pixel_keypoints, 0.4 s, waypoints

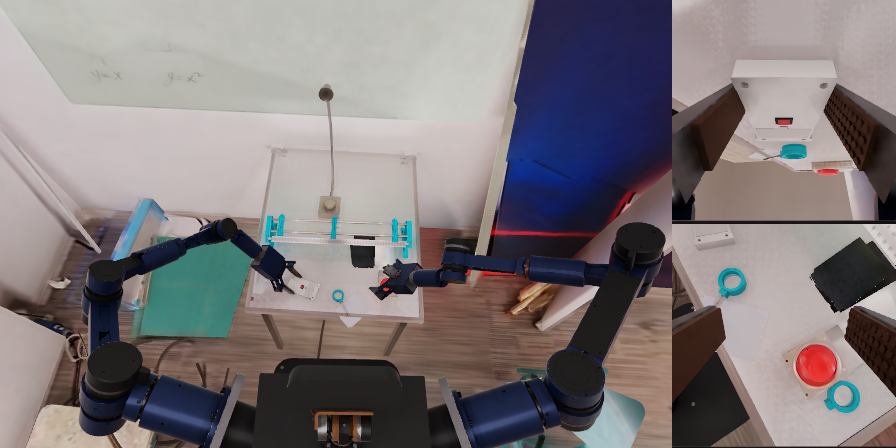R 133 175 1292, -48 13 87, 55 -72 41, 74. L -141 205 1401, 55 59 60, 35 -81 47, 54. Camera 1334, 1 -50 -87

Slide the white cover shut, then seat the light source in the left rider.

R565582500533602498550563501 L432535406460553411453580412
